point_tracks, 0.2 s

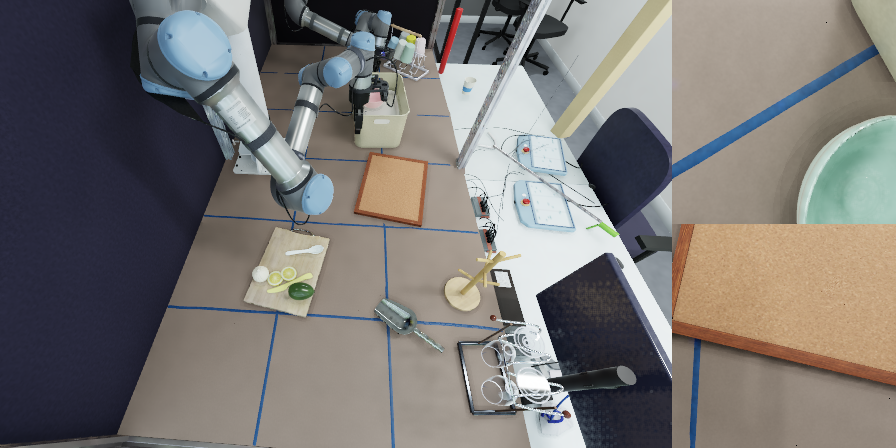R 83 -382 1124, 0 56 83, -1 83 -56, 74. L 211 -873 1713, -14 72 68, -54 52 -66, 35. Camera 1037, 0 -56 -83
0: (359.2, 98.5, 1.025)
1: (356.8, 119.3, 1.151)
2: (357.6, 134.5, 1.098)
10: (375.9, 55.8, 1.632)
11: (369.0, 79.1, 1.695)
12: (373.2, 77.4, 1.731)

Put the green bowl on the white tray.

0: (359.2, 98.5, 1.025)
1: (356.8, 119.3, 1.151)
2: (357.6, 134.6, 1.098)
10: (376.6, 58.4, 1.640)
11: (369.7, 81.5, 1.704)
12: (373.9, 79.7, 1.740)
